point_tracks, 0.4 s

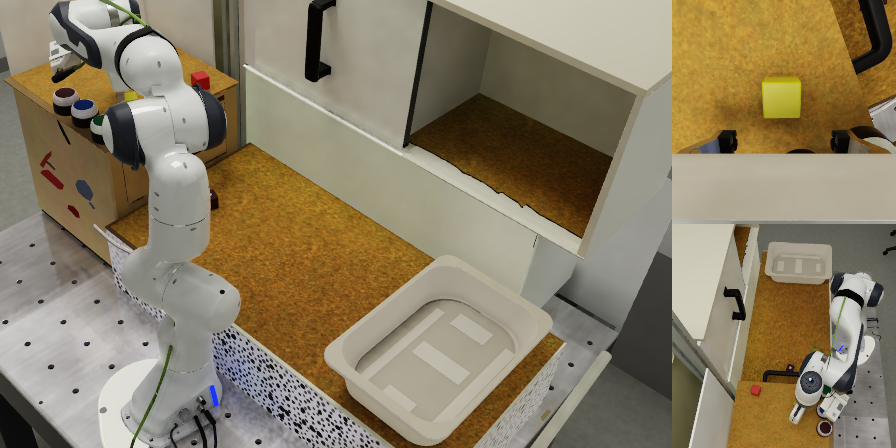R -516 -328 1832, -6 76 65, 36 62 -70, 80. Camera 1258, 6 -75 -65
0: (110.6, 38.0, 1.755)
1: (113.5, 74.4, 1.867)
2: (120.3, 95.4, 1.798)

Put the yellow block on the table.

0: (122.3, 48.5, 1.781)
1: (123.9, 83.2, 1.894)
2: (131.9, 104.7, 1.826)
